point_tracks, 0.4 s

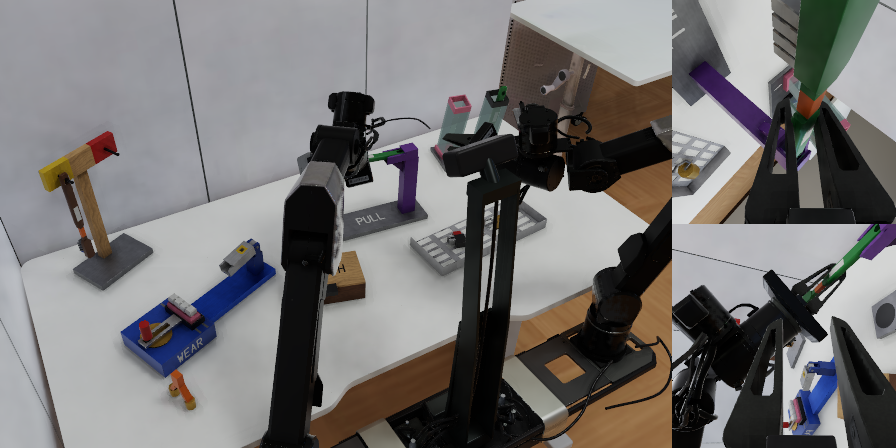R 203 -138 1174, -70 -31 64, 37 61 70, 29. L 46 -124 1316, 18 1 98, -21 -98 5, 15. Camera 922, -1 -76 -65
0: (513.1, 161.7, 1.097)
1: (449.3, 134.8, 1.157)
2: (456.4, 154.1, 1.191)
10: (350.1, 153.5, 1.198)
11: (357.8, 151.7, 1.317)
12: (361.6, 169.2, 1.315)

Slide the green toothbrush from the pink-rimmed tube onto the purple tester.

0: (513.1, 161.7, 1.097)
1: (449.3, 134.6, 1.157)
2: (456.4, 154.1, 1.191)
10: (353.0, 153.8, 1.202)
11: (361.9, 155.6, 1.320)
12: (364.2, 165.5, 1.319)
